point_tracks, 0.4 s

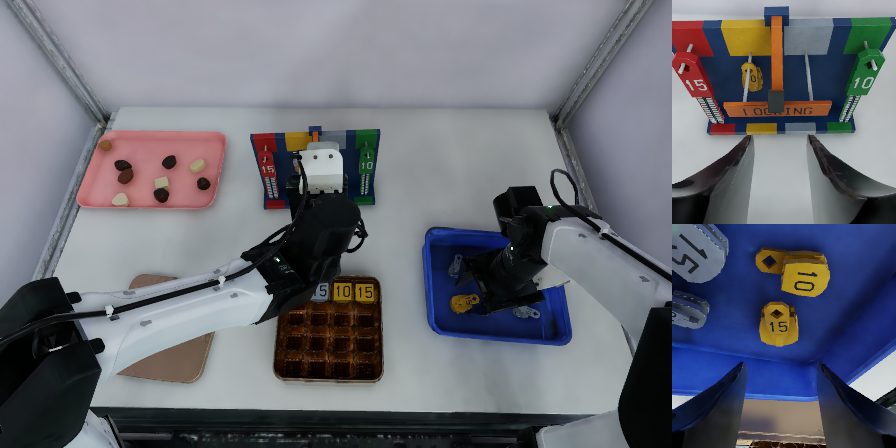R 244 132 707, 0 50 87, 24 84 -49, 46. L -29 -58 659, -4 -75 66, 100 -4 2, 37. Camera 737, 0 -49 -87
0: (494.5, 270.8, 0.603)
1: (464.2, 280.4, 0.723)
2: (479.1, 314.7, 0.691)
10: (319.5, 245.3, 0.579)
11: (335.5, 188.6, 0.660)
12: (301.3, 189.8, 0.658)

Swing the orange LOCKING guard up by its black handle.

0: (488.6, 273.9, 0.621)
1: (459.8, 282.4, 0.741)
2: (474.4, 315.3, 0.710)
10: (317.9, 234.8, 0.588)
11: (333.9, 180.2, 0.668)
12: (300.6, 181.4, 0.668)
